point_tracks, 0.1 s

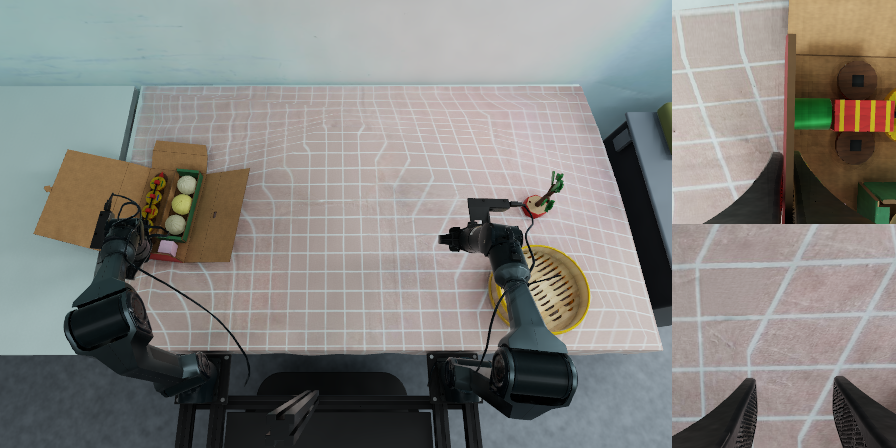R 303 37 956, 0 4 100, 100 0 0, 40. L -493 78 1008, -30 26 92, 11 -94 31, 3. Camera 1016, 0 -35 -94
0: (479.7, 238.9, 0.836)
1: (449.2, 239.2, 0.956)
2: (474.3, 239.3, 0.956)
10: (134.0, 244.5, 0.898)
11: (142.8, 250.5, 1.011)
12: (140.5, 259.1, 1.004)

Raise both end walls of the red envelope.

0: (479.7, 238.9, 0.836)
1: (449.3, 239.2, 0.956)
2: (474.3, 239.2, 0.956)
10: (141.4, 243.8, 0.895)
11: (150.2, 250.9, 1.009)
12: (147.4, 258.4, 1.002)
